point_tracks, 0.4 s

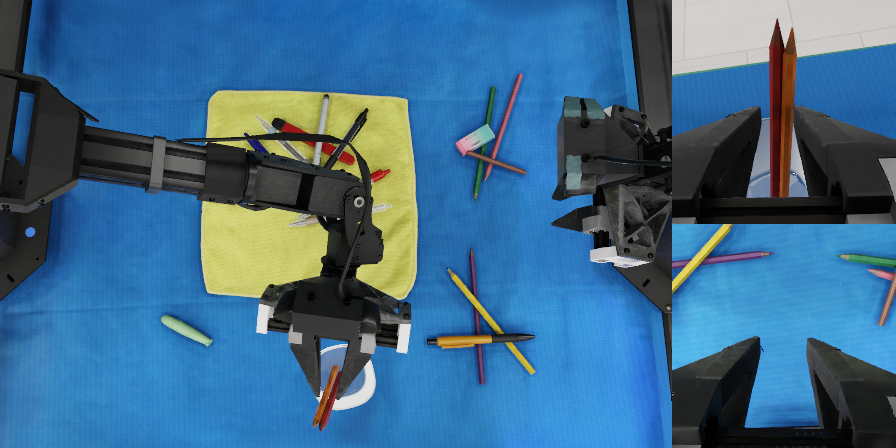R 248 -18 650, -37 20 90, 9 -96 25, 25. L -7 170 627, -10 96 27, -99 -12 8, 17. Camera 791, 2 -22 -98
0: (657.8, 177.8, 0.541)
1: (563.1, 227.9, 0.644)
2: (562.7, 188.4, 0.656)
10: (340.6, 279.0, 0.594)
11: (311.9, 382.7, 0.628)
12: (346.3, 387.7, 0.625)

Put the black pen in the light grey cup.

0: (576.4, 118.0, 0.550)
1: (496.8, 182.7, 0.650)
2: (511.8, 151.9, 0.668)
10: (309.0, 229.8, 0.541)
11: (289.9, 328.2, 0.605)
12: (326.3, 327.0, 0.608)
